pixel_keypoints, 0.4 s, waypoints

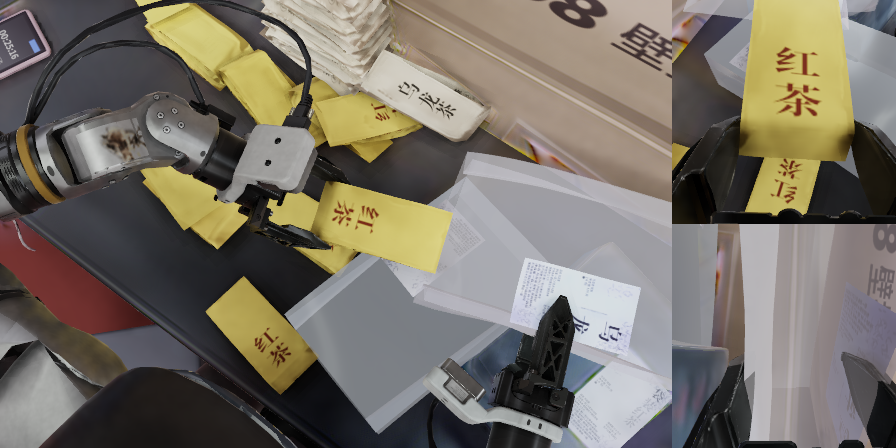R 191 80 565, 33 -90 27, -5 -31 -95, 50. L -6 -11 600, 81 39 44, -29 92 -27, 59. Camera 697, 0 -28 -96

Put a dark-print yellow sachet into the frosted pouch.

R681837499710640466719631536 L461448486560558498572502482
